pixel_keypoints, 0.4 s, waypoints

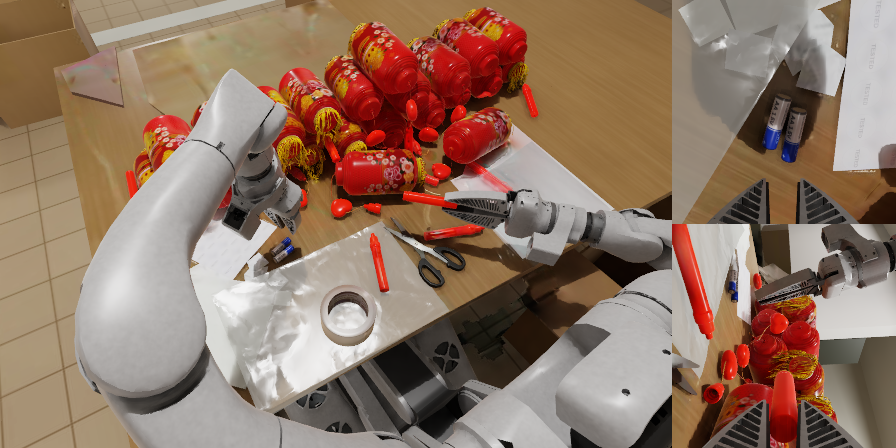R 230 -42 810, -96 -20 20, -3 -64 -76, 20. L -100 3 837, 10 38 92, -87 -42 27, 20. Camera 749, 0 -58 -81

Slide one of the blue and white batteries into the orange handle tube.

R676486500613474491615464509 L430468509438499508453517502
